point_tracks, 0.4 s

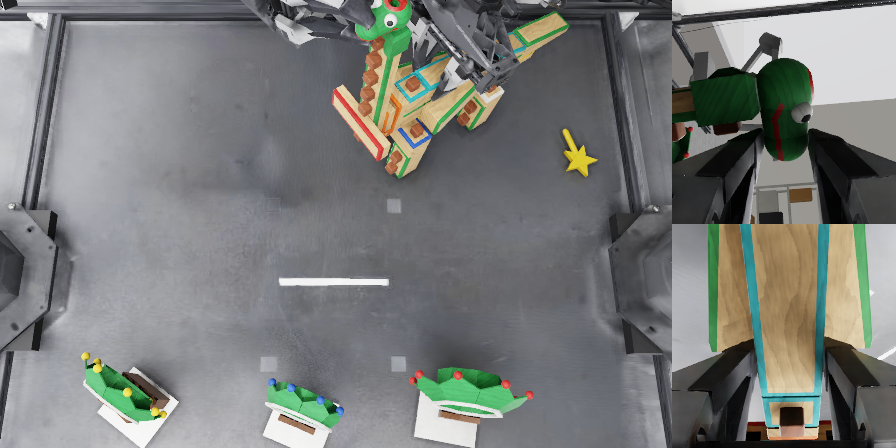R 116 -177 748, -27 46 85, 58 78 -24, 31. L 24 -179 538, 81 56 -18, -6 -23 -97, 24. Camera 806, 0 -29 -96
0: (474.9, 8.1, 0.647)
1: (417.1, 66.8, 0.754)
2: (442.3, 96.7, 0.742)
10: (257.3, -40.3, 0.559)
11: (362.7, 10.0, 0.517)
12: (363.4, 37.1, 0.559)

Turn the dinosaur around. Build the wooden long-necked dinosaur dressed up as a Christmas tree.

0: (475.2, 8.2, 0.647)
1: (424.9, 75.9, 0.751)
2: (434.7, 87.6, 0.746)
10: (259.2, -29.9, 0.571)
11: (362.4, 34.8, 0.550)
12: (360.7, 45.8, 0.569)
